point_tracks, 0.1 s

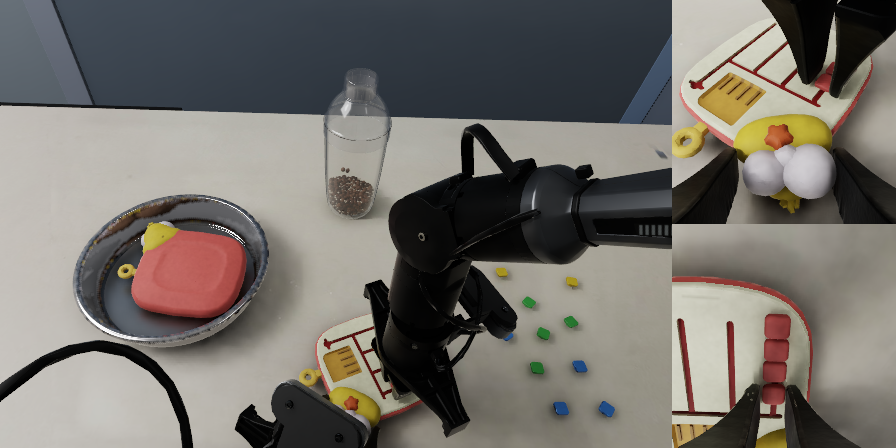R 69 172 493, -7 71 70, 40 66 -63, 13. L 9 208 472, 41 -15 90, 85 42 -32, 55. Camera 509, 4 -68 -73
0: (421.9, 320.7, 0.408)
1: (392.2, 369.5, 0.503)
2: (406.9, 396.1, 0.482)
10: (285.8, 505.4, 0.364)
11: (376.7, 444.5, 0.460)
12: (314.9, 403.8, 0.484)

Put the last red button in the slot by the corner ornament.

0: (427.3, 318.9, 0.410)
1: (399.8, 372.0, 0.501)
2: (409.0, 388.2, 0.489)
10: (289.4, 506.9, 0.364)
11: (362.1, 434.3, 0.466)
12: (332.3, 415.3, 0.477)
